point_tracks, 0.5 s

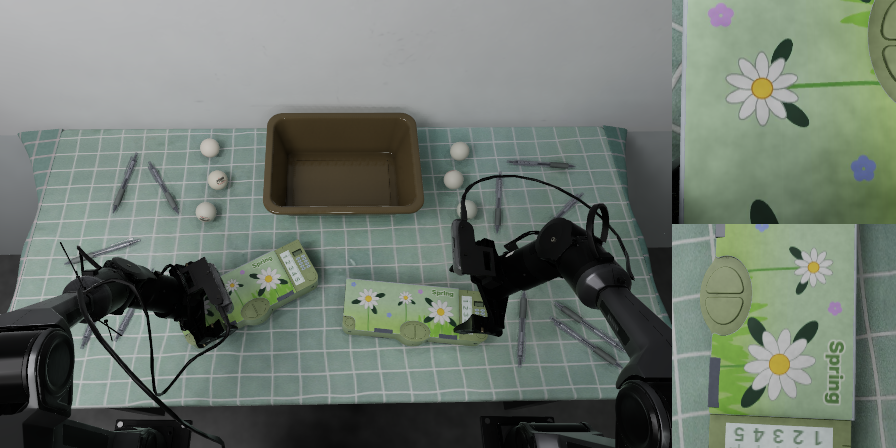R 204 121 785, -43 44 79, 6 -86 51, 99. L -208 146 850, 45 23 86, 47 75 -46, 94. Camera 871, 1 -43 -91
0: (512.7, 271.1, 0.690)
1: (463.0, 333.1, 0.755)
2: (457.9, 265.0, 0.816)
10: (168.1, 299.4, 0.746)
11: (231.1, 333.4, 0.824)
12: (207.9, 280.1, 0.876)

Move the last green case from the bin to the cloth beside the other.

0: (512.7, 271.2, 0.691)
1: (463.0, 333.3, 0.755)
2: (457.8, 265.0, 0.816)
10: (170.0, 301.8, 0.750)
11: (234.4, 338.5, 0.821)
12: (210.3, 283.7, 0.881)
